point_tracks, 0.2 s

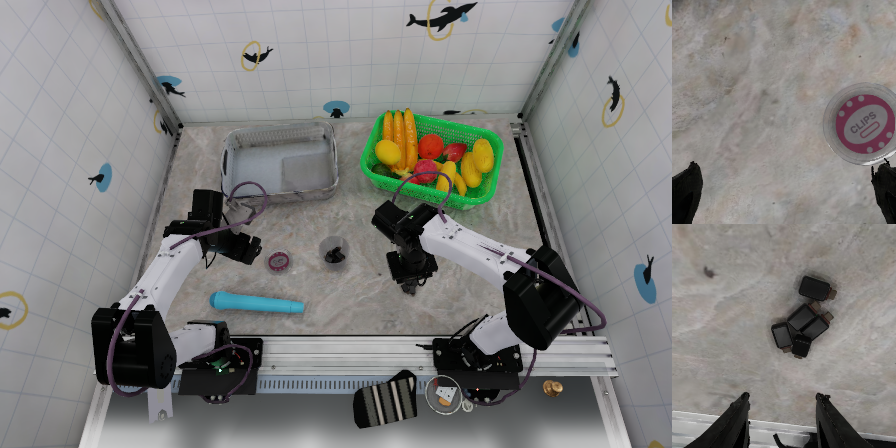R 175 128 930, 9 52 85, 98 -20 2, 35. L -239 50 987, 22 12 97, 91 34 -25, 92. Camera 971, -5 -48 -87
0: (413.0, 254.5, 0.828)
1: (397.8, 279.4, 0.929)
2: (420.0, 274.8, 0.930)
10: (218.2, 239.8, 0.871)
11: (261.2, 251.5, 0.973)
12: (224.2, 236.0, 1.001)

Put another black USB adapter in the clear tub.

0: (419.9, 264.0, 0.858)
1: (402.7, 284.8, 0.962)
2: (424.9, 282.6, 0.961)
10: (218.1, 239.8, 0.871)
11: (261.2, 251.4, 0.973)
12: (224.1, 235.9, 1.001)
